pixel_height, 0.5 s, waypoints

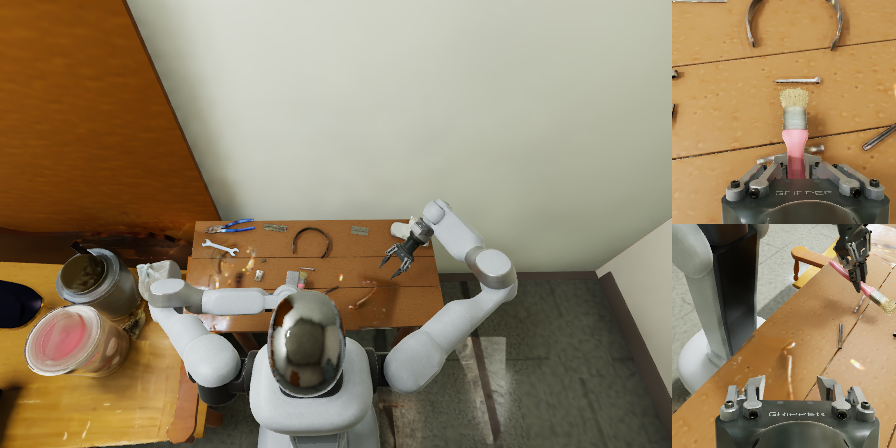R 217 1248 591, -56 71 -43, -60 1 80, 56. L -112 1345 553, 5 88 47, 99 0 -12, 18. Camera 1391, 2 84 54, 100 -2 0

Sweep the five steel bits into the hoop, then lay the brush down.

R386272144500500500500 L303288023499500500482
